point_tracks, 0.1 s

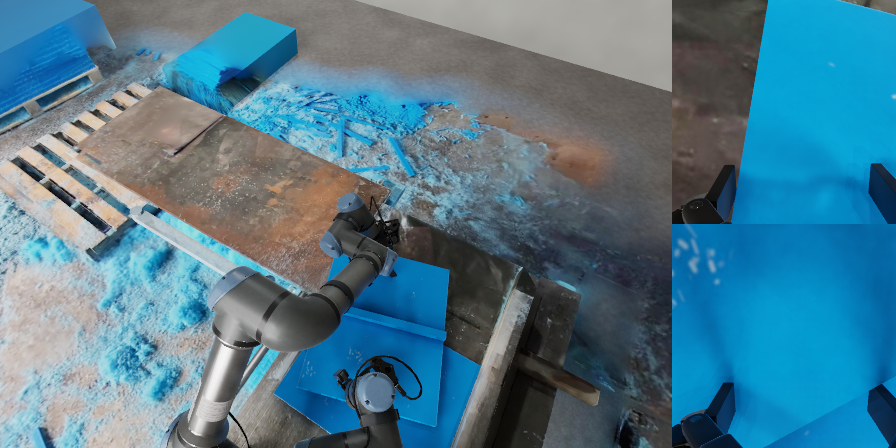R 43 479 1055, -13 43 89, 64 72 -25, 88. L 200 144 1292, 53 68 51, -13 66 -74, 87. Camera 1216, 0 -57 -82
0: (359.6, 394.4, 0.948)
1: (338.9, 379.8, 1.069)
2: (364.2, 412.1, 1.042)
10: (377.9, 243.3, 1.230)
11: (394.2, 278.1, 1.253)
12: (394.8, 254.8, 1.331)

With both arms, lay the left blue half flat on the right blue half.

0: (357.5, 397.0, 0.943)
1: (338.0, 381.0, 1.065)
2: (362.6, 413.9, 1.037)
10: (381.6, 246.0, 1.221)
11: (397.5, 281.5, 1.241)
12: (398.9, 258.2, 1.319)
